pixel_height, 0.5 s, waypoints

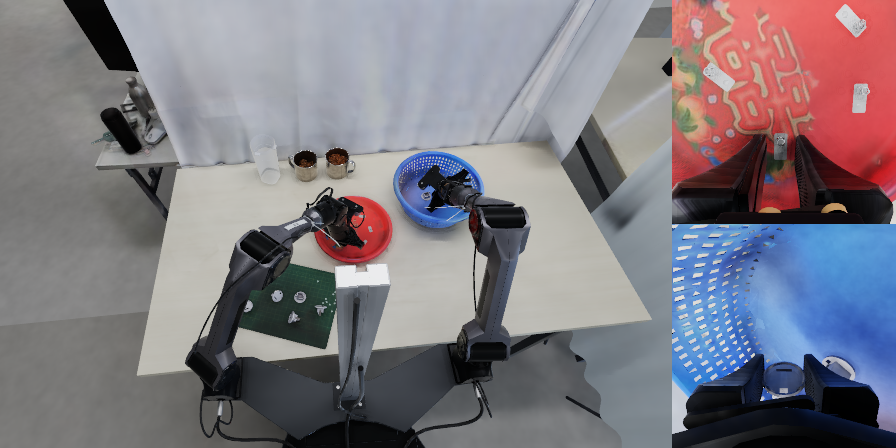R 351 913 708, 14 74 66, -65 57 -51, 33. L 19 950 539, 13 98 17, 81 0 -59, 24. Camera 972, 0 85 53, 100 0 0

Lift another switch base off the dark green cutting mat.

R445189059500501498517 L342240022500500500501
